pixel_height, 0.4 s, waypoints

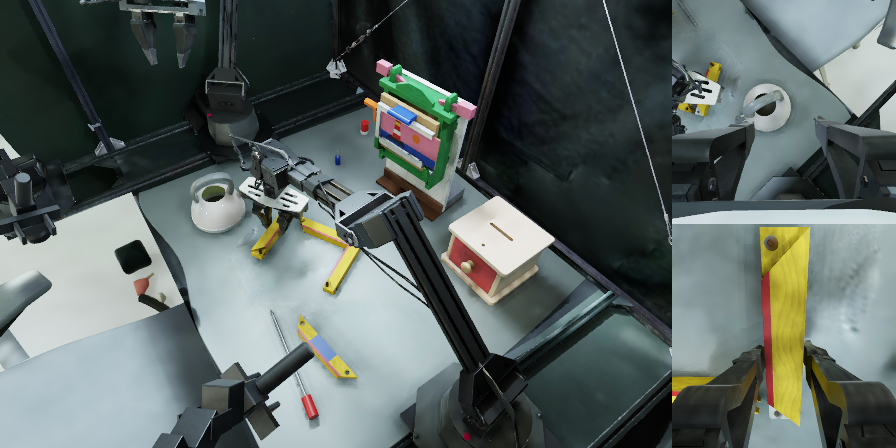R -142 768 647, -1 100 1, -89 -2 45, 26. L -322 432 782, -9 88 -47, -98 1 20, 48. Camera 794, -1 76 65, 100 1 0

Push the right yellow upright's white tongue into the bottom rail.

R278233015499500499474 L168060362500500500499
